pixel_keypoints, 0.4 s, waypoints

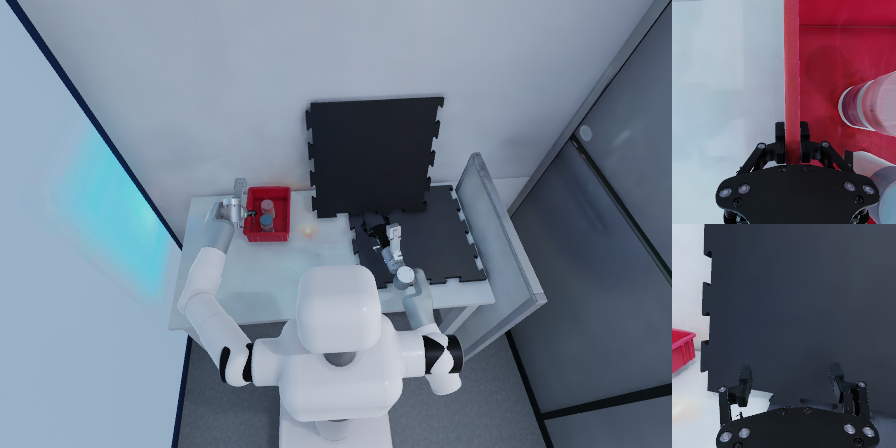R 139 -21 1305, -35 -82 46, 94 -29 20, 70. L -364 -42 1433, -5 0 100, 100 -3 5, 12. Camera 1246, 1 -56 -83

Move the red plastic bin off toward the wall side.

L367505467379503469374504470
